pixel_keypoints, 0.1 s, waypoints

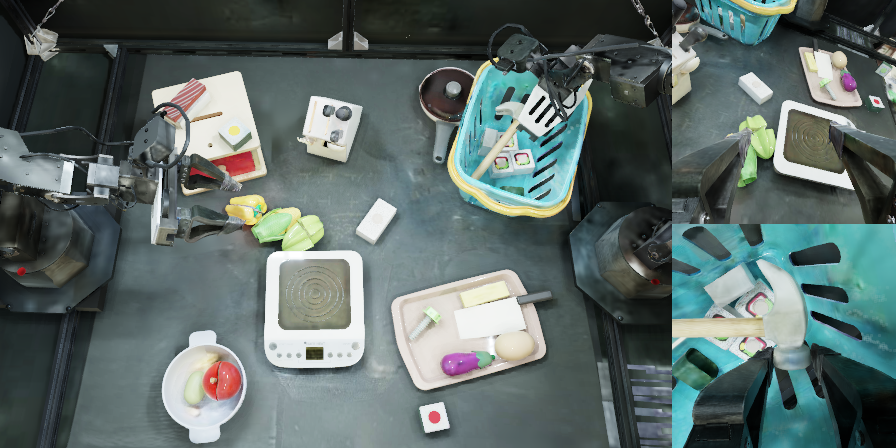R 336 -170 940, -2 18 98, 66 -73 15, 26. L -140 -26 778, 92 11 37, 17 75 -64, 60. Camera 895, 1 -37 -93

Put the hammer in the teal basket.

R725316522693367521700354517 L310456500
